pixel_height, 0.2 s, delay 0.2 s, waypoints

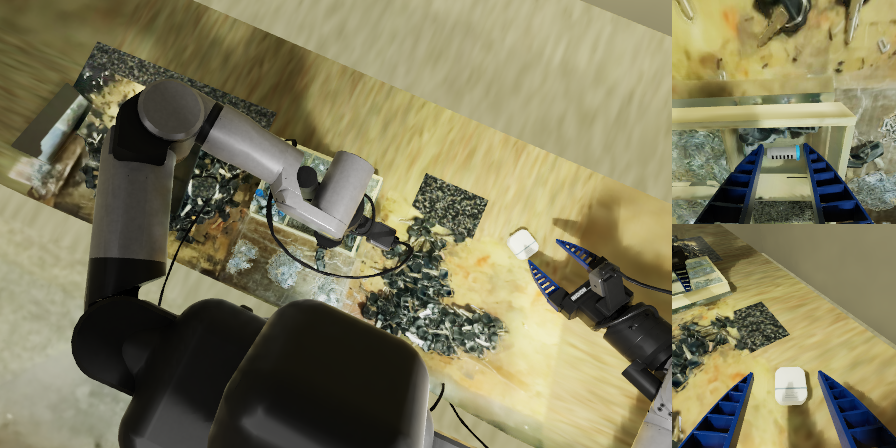R 396 925 97, -51 47 72, 81 0 58, 64. L 2 1001 167, 0 100 0, -36 0 -93, 39. Camera 1020, 0 99 17, 100 0 0

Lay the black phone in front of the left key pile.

R548256094500500500501 L337224039500501500499
